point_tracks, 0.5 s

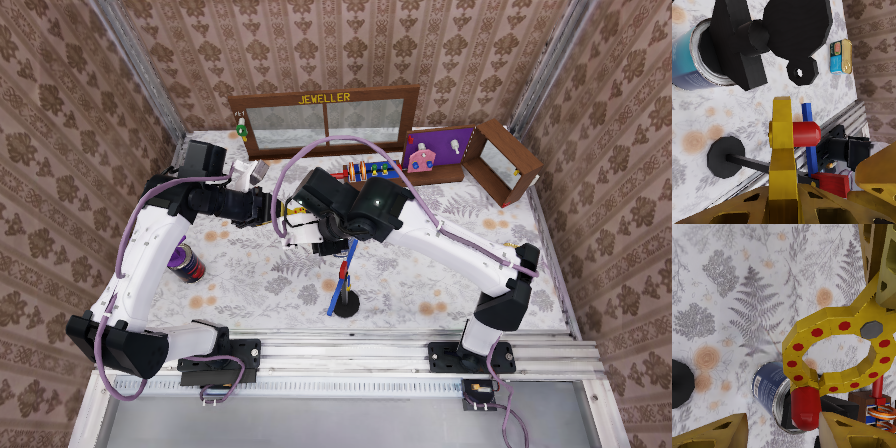R -42 18 746, -39 16 91, -18 -98 9, 30. L -117 -20 768, 78 16 60, 62 -19 -76, 10. Camera 947, -4 -50 -86
0: (338.9, 223.8, 0.637)
1: (317.5, 245.0, 0.744)
2: (313.3, 221.1, 0.748)
10: (225.1, 203.3, 0.696)
11: (283.9, 212.8, 0.757)
12: (276.7, 215.8, 0.780)

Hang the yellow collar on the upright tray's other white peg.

0: (339.0, 223.6, 0.637)
1: (317.3, 244.9, 0.743)
2: (313.1, 220.9, 0.748)
10: (226.0, 204.6, 0.696)
11: (284.3, 215.1, 0.756)
12: (279.7, 217.2, 0.772)
